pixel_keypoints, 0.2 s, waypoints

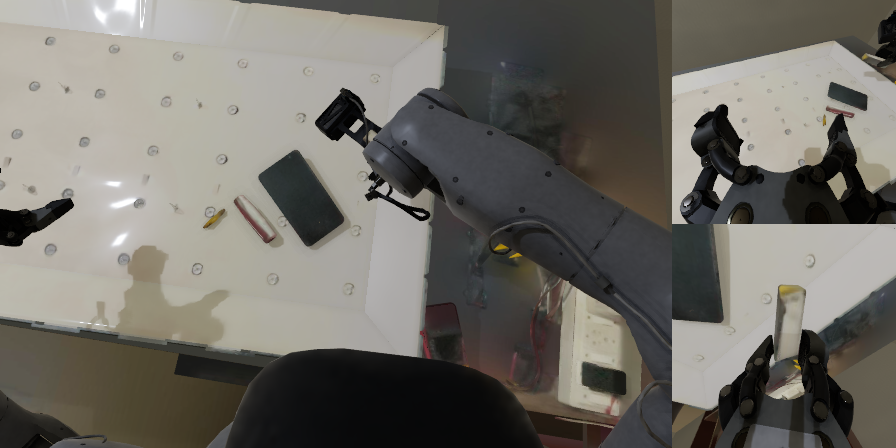R 90 -103 715, 0 -7 100, 67 -74 -5, 35. L -403 -65 585, 48 -72 49, 87 47 -15, 121. Camera 879, 0 -27 -96

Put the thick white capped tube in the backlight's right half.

R543376516534398512541384514
